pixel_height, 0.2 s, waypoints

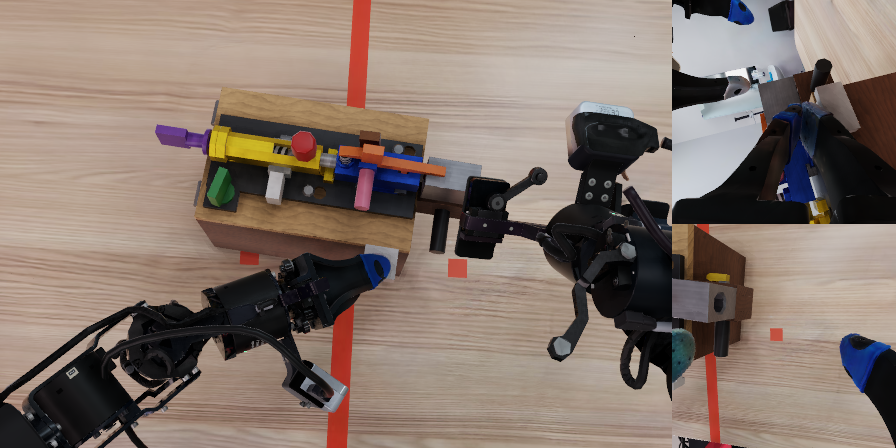R 162 654 176, -15 88 45, 98 20 -8, 94. L 40 680 133, 90 23 38, -26 96 6, 0. Camera 819, 0 97 24, 100 0 0

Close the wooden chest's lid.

R527210165500500500501 L380268130500500503500
